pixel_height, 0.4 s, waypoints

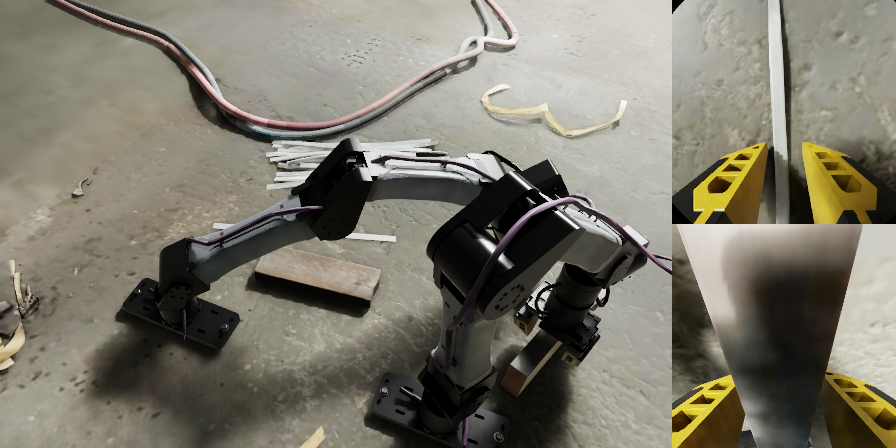R 334 806 469, 0 100 0, 72 0 -70, 60. L 345 826 664, 46 88 13, 13 8 -99, 35. Camera 841, 0 74 67, 100 1 0

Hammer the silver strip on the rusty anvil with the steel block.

R557325087498499501501 L527258029491505500501
